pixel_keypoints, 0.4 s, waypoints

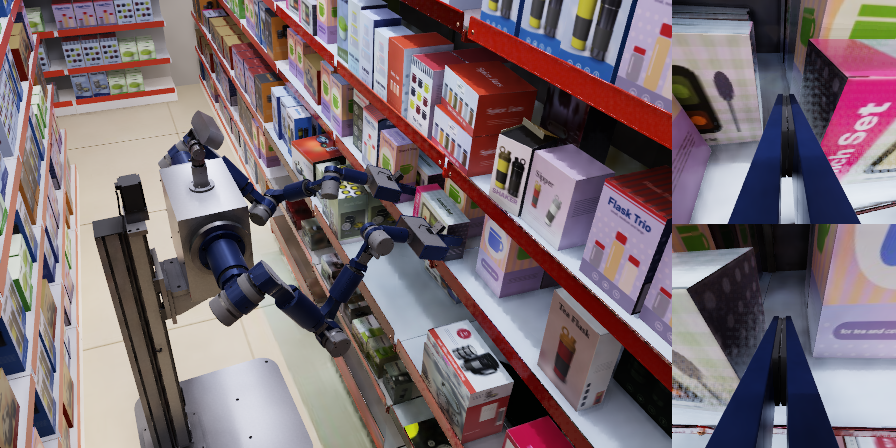R 352 50 1724, 87 9 49, 36 56 -75, 0. L 268 -105 1948, 92 20 33, 19 52 -83, 0. Base. Camera 1442, 0 -83 -56

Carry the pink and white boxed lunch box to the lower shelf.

R588516507618519507622525507 L551444495585459495583454495
